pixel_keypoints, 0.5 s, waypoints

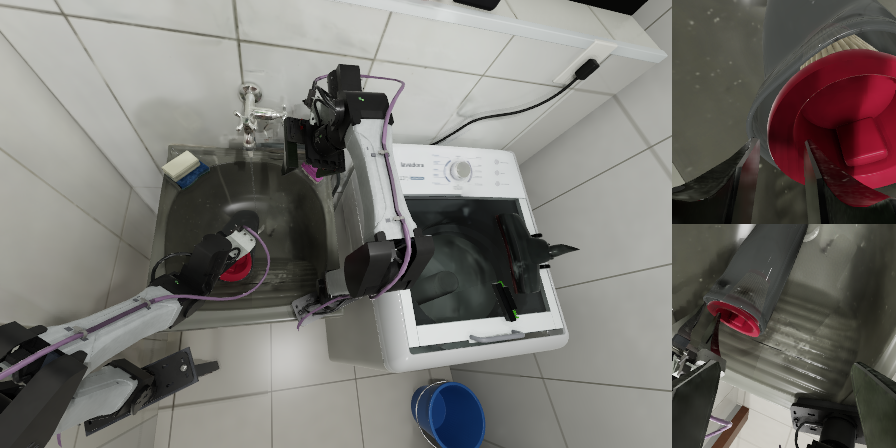R -78 -124 636, -59 7 80, 80 -4 60, 87. L -319 73 732, -7 -38 92, 64 69 34, 29. Camera 783, 22 -41 -89

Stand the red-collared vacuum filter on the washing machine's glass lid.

R497399500446417500486423500 L367573531392547528375528526
